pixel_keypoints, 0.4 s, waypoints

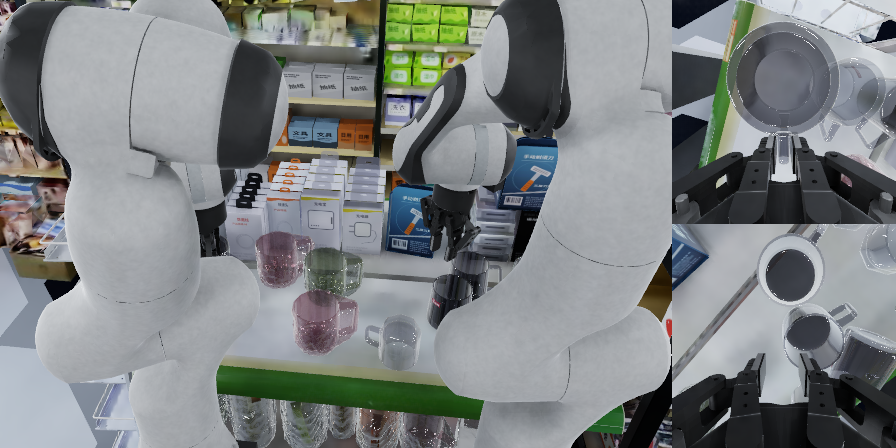R 206 45 1107, -4 80 59, 60 50 -63, 30. L -225 80 1063, 1 82 58, -20 -56 80, 13. Camera 838, 0 -82 -58

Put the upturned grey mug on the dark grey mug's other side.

R615476513596540512616560514 L367503510376576504376587514
